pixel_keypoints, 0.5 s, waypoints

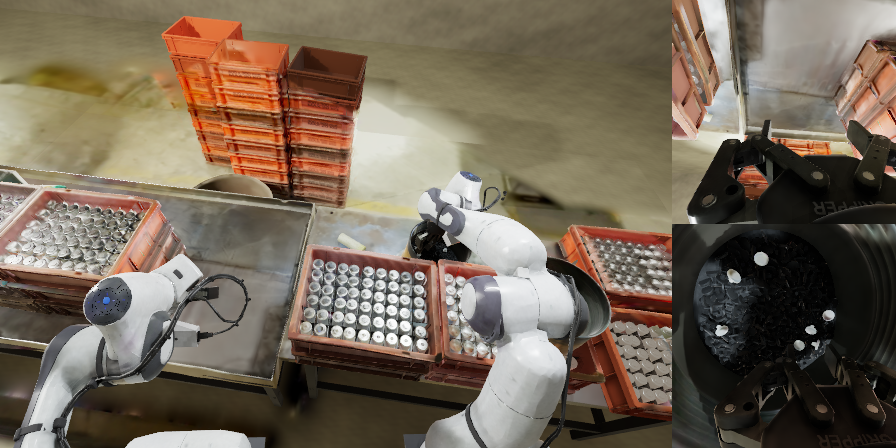R 322 91 1217, -22 68 70, -86 21 -47, 41. L -356 170 829, -4 16 99, -100 -1 -4, 88. Camera 1126, 3 -62 -78

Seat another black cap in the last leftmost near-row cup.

R601505501592535499582540503 L338604500336601500383601500
